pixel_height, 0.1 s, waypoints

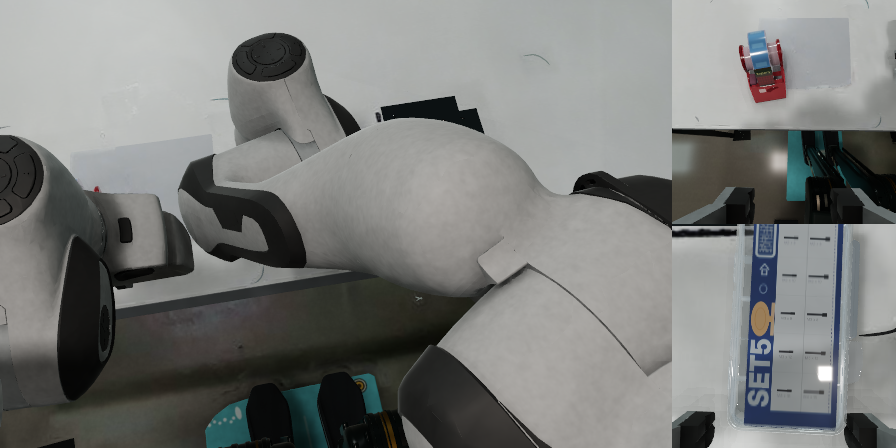R -64 881 514, -1 100 1, 18 1 -98, 77. L -231 725 338, -4 98 20, 98 0 19, 41. Camera 905, 0 87 49, 100 0 0

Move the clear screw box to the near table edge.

R286199049499500499501 L094283181500500500501
